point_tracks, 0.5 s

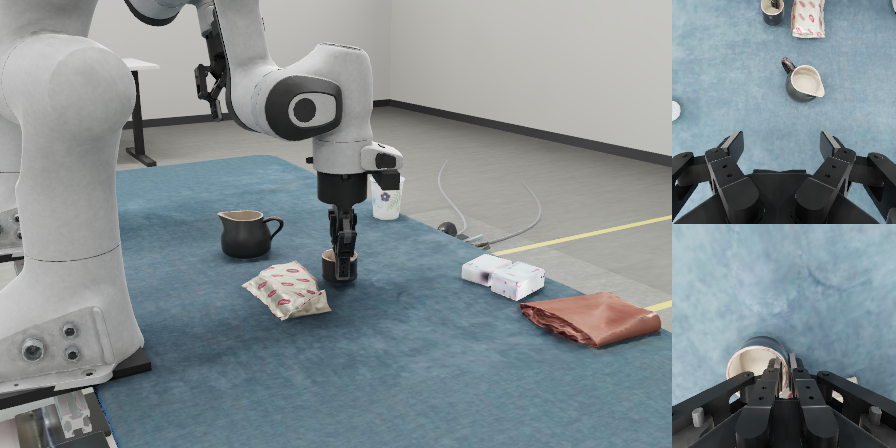R 10 65 1079, 0 95 30, 13 30 -95, 6. L -178 -203 1295, 18 98 -2, -87 15 -47, 77. Camera 427, 0 -95 -30
0: (342.3, 191.0, 1.043)
1: (341.1, 263.0, 1.091)
2: (343.4, 269.0, 1.067)
10: (228.6, 51.5, 1.297)
11: (215.5, 116.8, 1.272)
12: (264.1, 112.7, 1.318)

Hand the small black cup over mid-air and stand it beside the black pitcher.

0: (312.9, 127.4, 1.062)
1: (313.1, 201.4, 1.108)
2: (314.8, 204.9, 1.089)
10: (219.0, 66.7, 1.336)
11: (207.0, 125.3, 1.287)
12: (256.5, 121.9, 1.329)
